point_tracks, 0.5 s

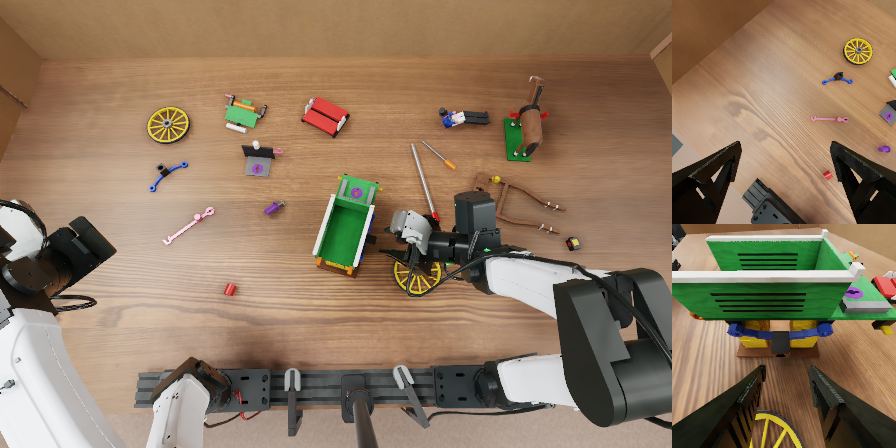R 103 35 760, -80 -6 59, 30 -90 31, 47. L -402 52 575, -35 -9 93, 74 -63 21, 92. Camera 791, 0 -32 -95
0: (447.0, 247.8, 0.689)
1: (383.6, 257.3, 0.749)
2: (392.3, 226.6, 0.770)
10: (37.7, 275.9, 0.463)
11: (101.0, 234.7, 0.587)
12: (34.3, 283.3, 0.563)

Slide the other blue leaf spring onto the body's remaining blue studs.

0: (449.6, 250.4, 0.685)
1: (385.2, 260.1, 0.744)
2: (393.6, 228.4, 0.764)
10: (37.7, 275.8, 0.463)
11: (100.9, 234.6, 0.587)
12: (34.3, 283.2, 0.563)
